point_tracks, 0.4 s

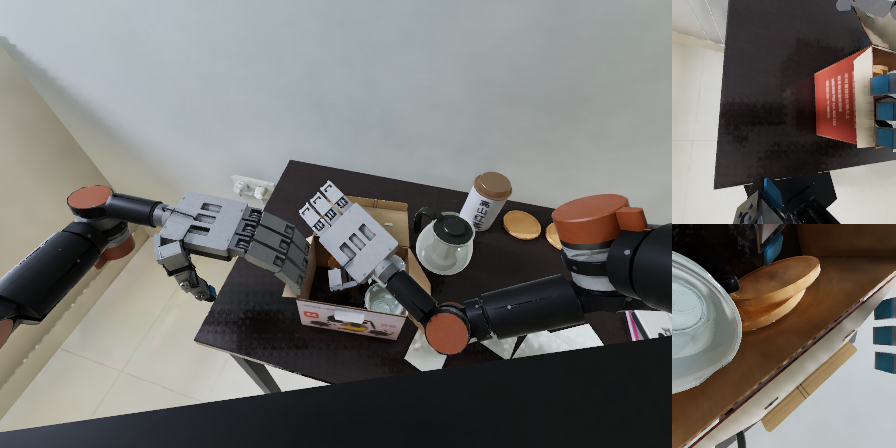R 11 58 719, 16 21 96, 17 96 -24, 130, tips -102 -37 149, -156 -190 134, -126 -207 132, -100 -228 128. L -187 111 611, 1 63 78, 94 -27 20, 134, tips -103 40 146, -151 196 132, -123 215 130, -89 224 132. Base. Head -8 52. Camera 682, 0 -61 -79
0: (331.5, 241.5, 0.603)
1: (335.4, 218.3, 0.737)
2: (346.8, 283.4, 0.701)
3: (-0.102, -0.037, 0.149)
4: (-0.156, -0.190, 0.134)
5: (-0.126, -0.207, 0.132)
6: (-0.100, -0.228, 0.128)
10: (219.0, 245.9, 0.518)
11: (277.3, 269.7, 0.627)
12: (196.4, 294.7, 0.596)
13: (-0.103, 0.040, 0.146)
14: (-0.151, 0.196, 0.132)
15: (-0.123, 0.215, 0.130)
16: (-0.089, 0.224, 0.132)
base: (0.000, 0.000, 0.000)
head: (-0.139, 0.905)

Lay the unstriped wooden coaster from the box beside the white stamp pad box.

0: (331.9, 236.0, 0.612)
1: (335.3, 214.0, 0.746)
2: (347.1, 278.0, 0.710)
3: (-0.102, -0.036, 0.149)
6: (-0.099, -0.228, 0.128)
10: (219.1, 245.8, 0.517)
11: (277.7, 269.5, 0.627)
12: (196.1, 294.6, 0.595)
15: (-0.122, 0.214, 0.131)
head: (-0.137, 0.904)
